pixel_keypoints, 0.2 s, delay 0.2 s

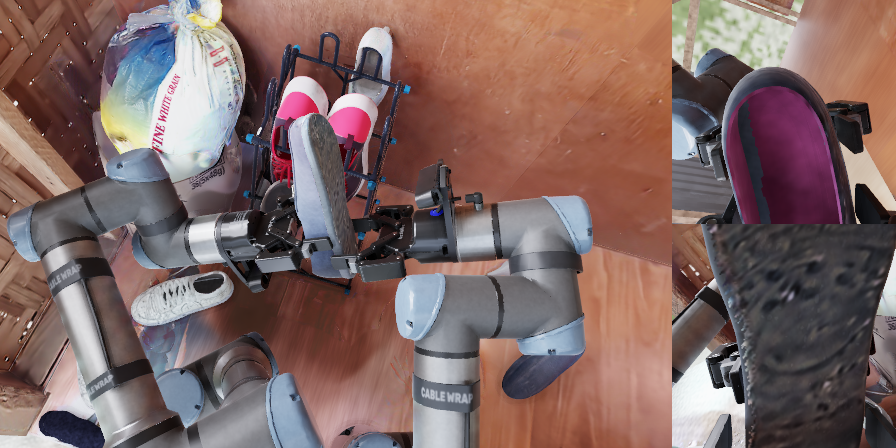R 4 29 676, -94 9 33, 23 -54 81, 88. L -4 1 662, 95 -12 -29, 14 -68 72, 75. Camera 1227, 11 -41 -91

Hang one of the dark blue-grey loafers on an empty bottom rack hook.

R583520503496550527507512478 L422515500499482480494521522
